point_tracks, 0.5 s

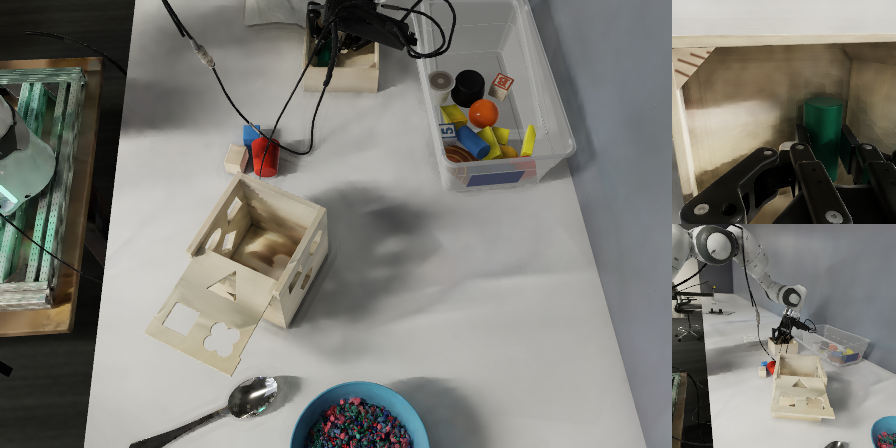R -16 -315 1128, -38 41 83, -92 -20 -32, 27. Camera 884, 0 -46 -89
0: (353.8, 4.3, 1.029)
1: (339.0, 54.6, 1.136)
2: (315.0, 47.0, 1.120)

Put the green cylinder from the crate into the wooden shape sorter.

0: (360.2, -8.1, 1.003)
1: (337.5, 42.2, 1.106)
2: (327.0, 38.8, 1.099)
